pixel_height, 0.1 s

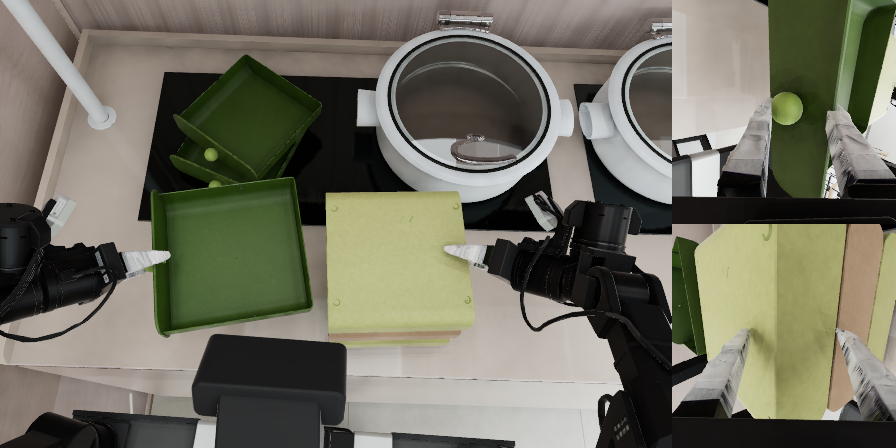R 194 677 223, -71 58 40, 64 77 1, 72. L -236 646 200, 63 65 43, 68 -73 11, 40. Camera 885, 2 93 37, 100 -2 0

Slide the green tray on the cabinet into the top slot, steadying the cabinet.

R462257205500500500501 L159268219498501500460
